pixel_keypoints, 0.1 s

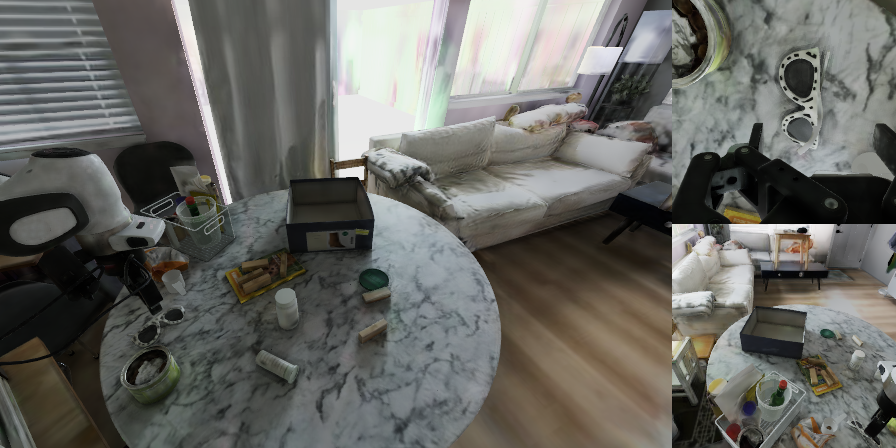R -421 177 614, -1 83 55, -82 -32 47, 88. Camera 582, 0 -82 -57

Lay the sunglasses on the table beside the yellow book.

R290561505325638507302604508
